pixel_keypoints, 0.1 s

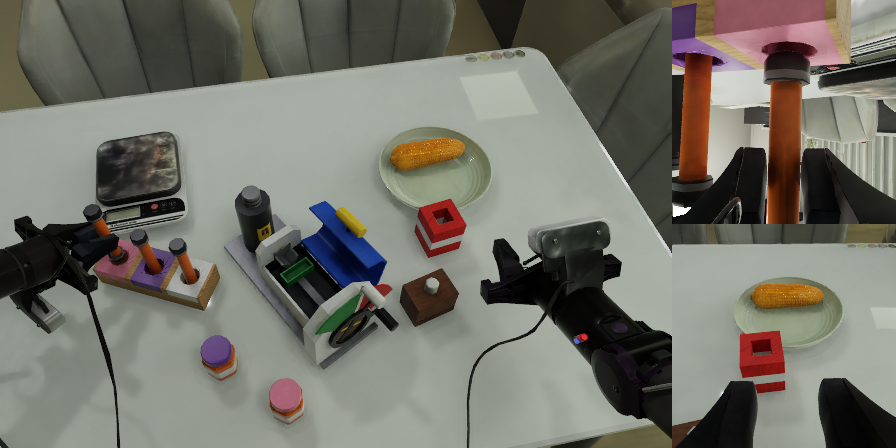R 224 28 671, -20 -47 86, 98 -18 13, 30. L -328 18 772, 57 -33 76, -78 -51 36, 16. Camera 743, 0 -58 -82

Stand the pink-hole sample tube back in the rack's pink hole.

R739621500662541500704528501 L185574510266519505274530513
